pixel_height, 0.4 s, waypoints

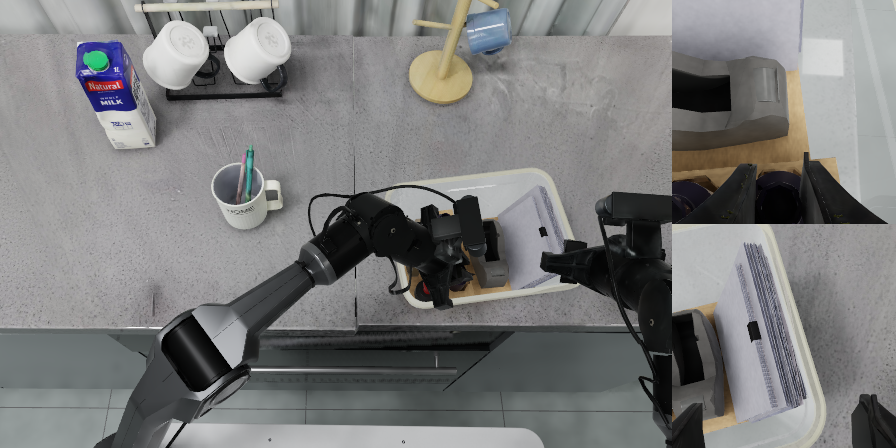R 334 627 267, 7 79 61, 100 -1 -10, 59. L 195 752 290, 65 76 0, 4 -3 -100, 17. Camera 849, 1 90 44, 100 -1 0

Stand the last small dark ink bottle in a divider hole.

R593251222500500500499 L462269097501499500512
